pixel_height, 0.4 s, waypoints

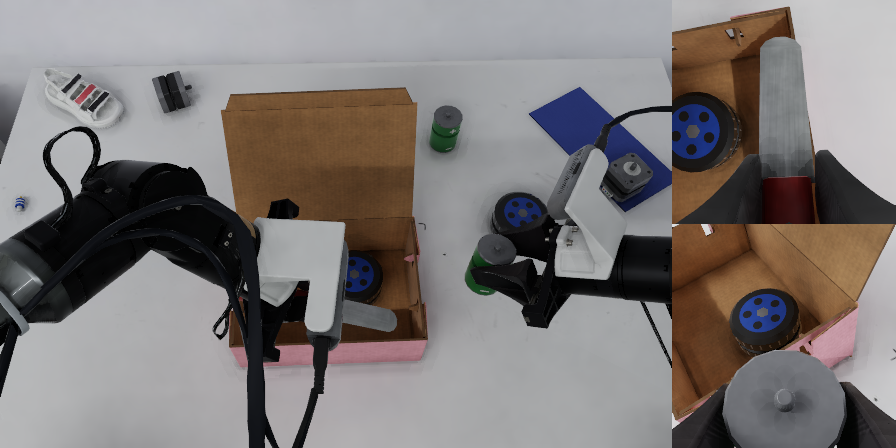R 150 560 272, -75 56 34, 50 16 85, 38. L -33 542 221, 48 88 2, -9 7 -99, 21. Camera 706, -2 87 49, 100 2 0

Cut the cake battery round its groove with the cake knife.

R515216130495509497462 L316274164509500519479
